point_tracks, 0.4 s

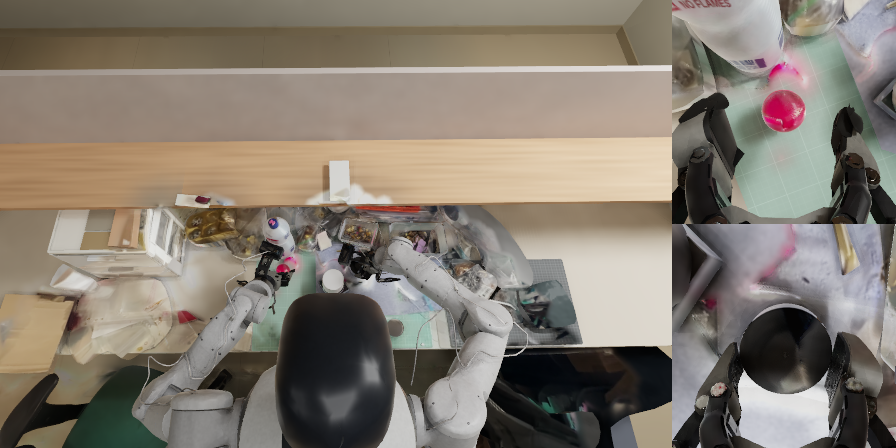R 85 151 1378, -42 23 88, 30 -88 37, 71. L -183 144 1273, 22 -31 93, 94 31 -12, 75. Camera 1343, 1 -39 -92
0: (377.4, 261.6, 1.272)
1: (356.4, 278.4, 1.361)
2: (363.5, 254.7, 1.394)
10: (266.0, 284.4, 1.162)
11: (293.6, 272.6, 1.267)
12: (266.8, 263.3, 1.279)

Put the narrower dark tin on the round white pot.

0: (378.5, 258.0, 1.232)
1: (357.5, 273.2, 1.324)
2: (363.4, 253.4, 1.351)
10: (266.0, 284.4, 1.162)
11: (293.5, 272.5, 1.267)
12: (266.9, 263.4, 1.279)
